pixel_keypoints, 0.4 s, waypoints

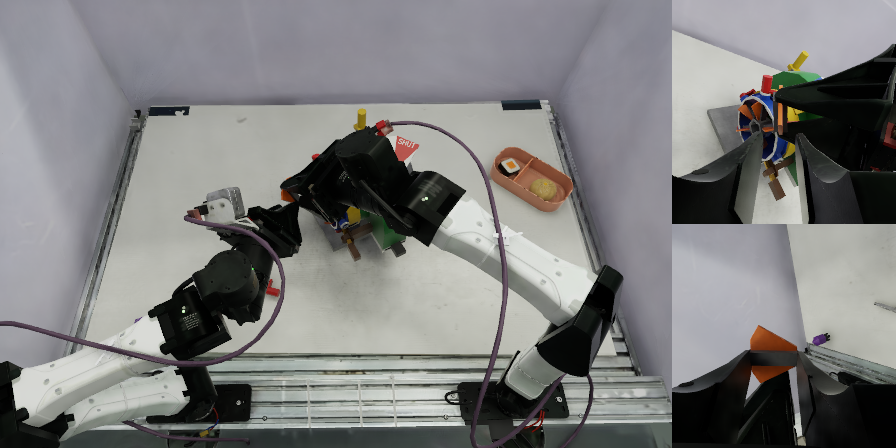R -65 -56 776, -63 -25 74, 49 61 62, 36. L -86 -25 759, 14 -86 50, 84 -16 -51, 27. Camera 971, -2 -51 -86

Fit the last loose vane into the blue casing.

R507473500458444515464456485 L433571505463467502438475506
